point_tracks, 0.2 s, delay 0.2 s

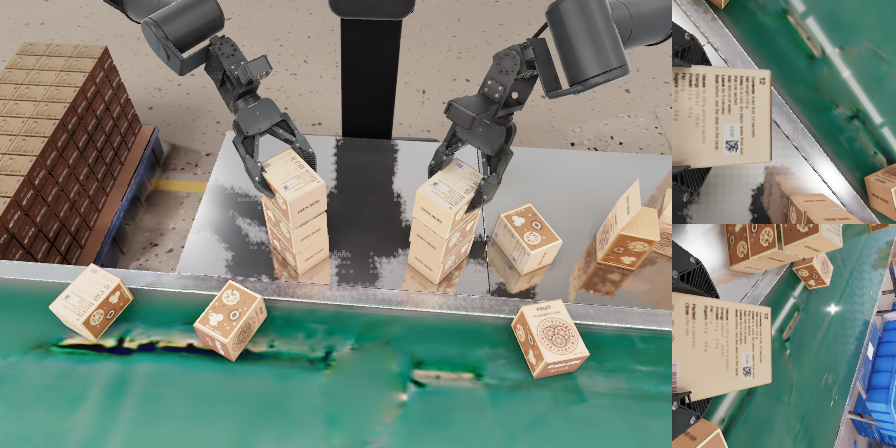R -76 -62 891, 51 86 4, -80 48 -35, 70. L 197 -44 880, -29 78 55, -70 -57 44, 69. Camera 859, -2 -60 -80
0: (257.1, 128.3, 0.887)
1: (313.7, 176.7, 0.907)
2: (270.5, 200.7, 0.875)
10: (482.9, 137.0, 0.814)
11: (430.9, 184.4, 0.900)
12: (472.5, 213.0, 0.861)

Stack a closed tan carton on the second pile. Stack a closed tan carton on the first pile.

0: (257.7, 132.0, 0.895)
1: (319.5, 176.6, 0.920)
2: (264.8, 207.2, 0.879)
10: (482.0, 141.1, 0.822)
11: (425.2, 183.9, 0.913)
12: (477.8, 220.5, 0.862)
